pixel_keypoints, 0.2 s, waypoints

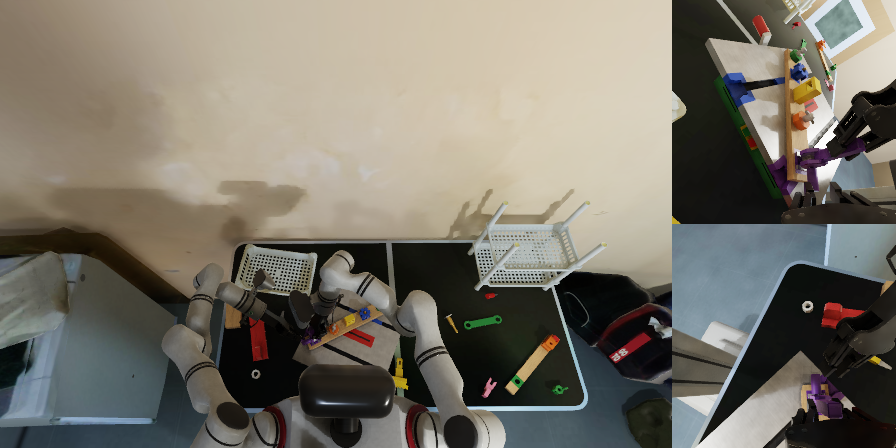R -69 329 1152, -24 69 68, -44 -70 56, 22. L -125 345 1174, 72 59 37, 31 20 -93, 23. Camera 1329, 0 -50 -87

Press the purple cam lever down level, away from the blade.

R488621484482664482476642487 L429623499461656502458649495
